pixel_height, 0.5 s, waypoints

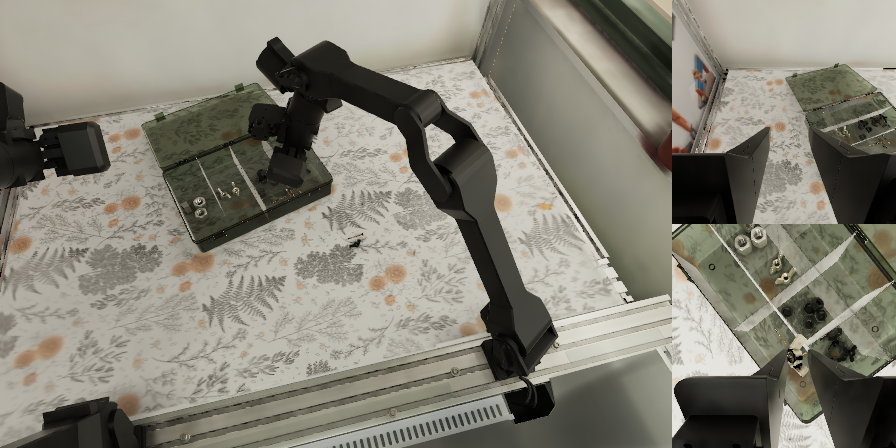R -98 618 527, -34 94 3, 14 2 99, 16. L -392 434 392, -16 67 73, 98 1 21, 35. Camera 716, 0 84 54, 100 0 0

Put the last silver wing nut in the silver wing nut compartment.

R236170085496568515484 L051153282500500500499
